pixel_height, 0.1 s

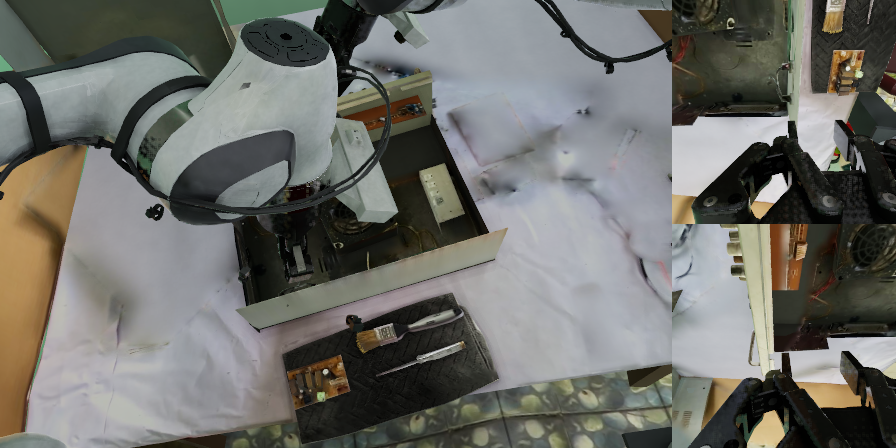R -131 591 603, -53 83 -16, 27 0 -96, 50. L -157 585 292, -22 97 -7, 27 0 -96, 39. Camera 834, -14 85 50, 99 16 0

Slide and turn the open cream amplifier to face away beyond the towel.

done
